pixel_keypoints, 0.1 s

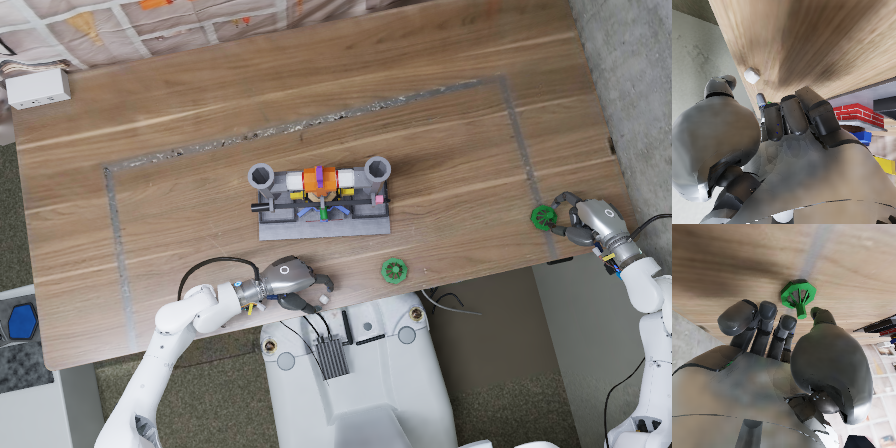R 516 -20 1350, -47 0 88, -28 95 -15, 33, tips -50 -137 239, -48 -181 239, -11 -127 172, 11 -127 167, 23 -134 139. L -32 174 1340, 43 40 81, 52 -84 14, 37, tips -75 141 220, -74 189 222, -32 148 127, -13 151 125, 2 166 111. Camera 1384, 0 -16 -99

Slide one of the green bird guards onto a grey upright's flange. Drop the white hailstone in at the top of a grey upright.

R758485507717469506711504506t500500500i500500500 L462586507494593507479628506t500500500i500499500r500500500
